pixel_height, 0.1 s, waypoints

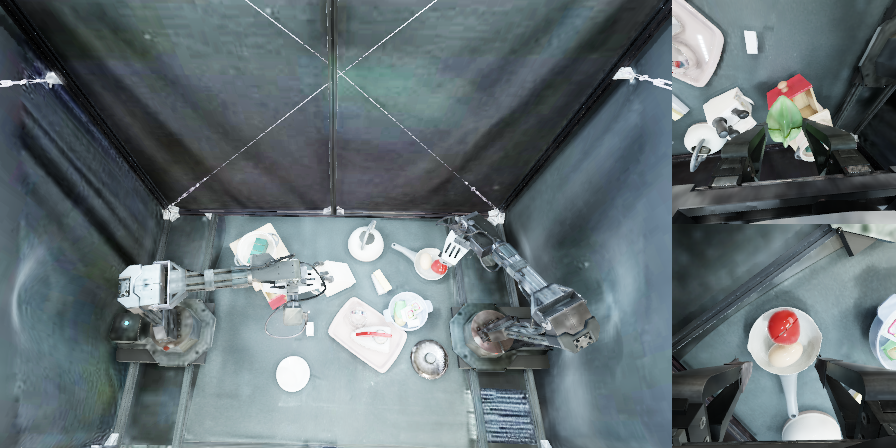R 345 1097 447, 1 100 -2, -56 -1 -83, 55. L -126 1060 333, -15 98 13, -98 -14 -11, 43. Camera 1246, 0 89 45, 100 0 0

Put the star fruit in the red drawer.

R447254148500501500499 L282282181498507506484
